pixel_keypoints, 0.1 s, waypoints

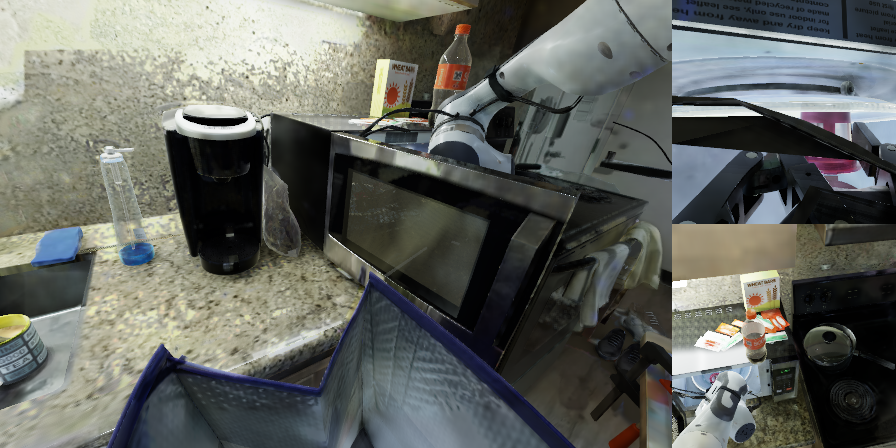R 77 -61 758, -74 10 67, -62 28 -73, 43. Camera 365, 7 -90 -43

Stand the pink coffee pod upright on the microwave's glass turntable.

R564456518528464498523467537
